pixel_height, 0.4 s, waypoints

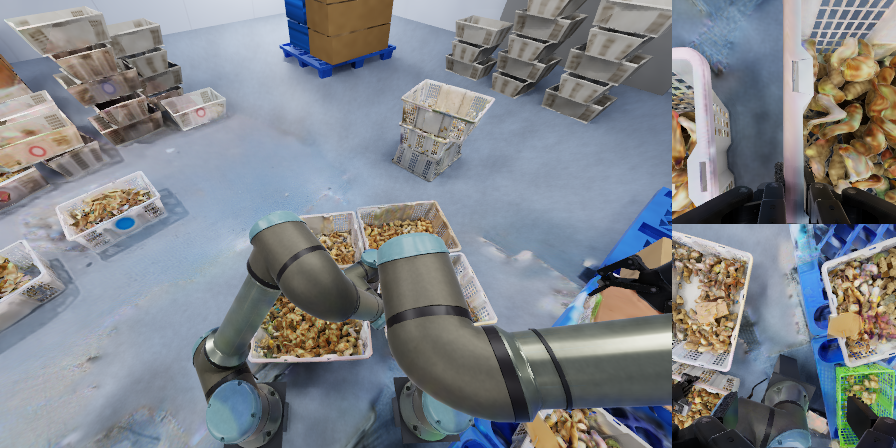R 530 493 169, -19 98 -7, 37 1 -93, 88. L 118 1066 402, -1 98 -21, -100 -1 0, 15. Camera 1238, -1 78 63, 100 1 0

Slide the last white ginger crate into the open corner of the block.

R615316745500500500499 L367306173500498499485
